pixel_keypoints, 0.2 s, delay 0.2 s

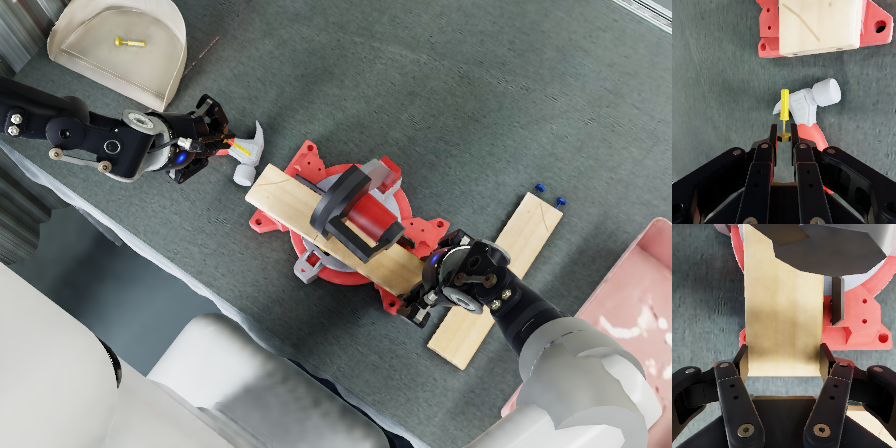R 114 81 1060, -26 12 96, 53 -81 24, 61. L -164 -125 1090, 42 -13 90, -48 80 35, 15. Camera 1102, 0 -29 -96

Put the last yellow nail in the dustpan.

R612618475572638484588604474 L312336503358342503363324508
